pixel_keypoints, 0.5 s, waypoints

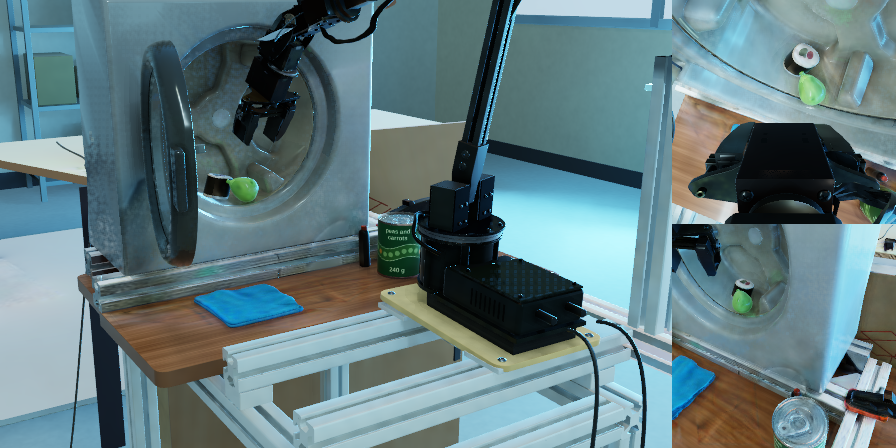R -103 -122 1075, -38 78 50, 63 -19 76, 47. Camera 392, 0 -96 -27

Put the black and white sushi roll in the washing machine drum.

R455246497404370495442361499
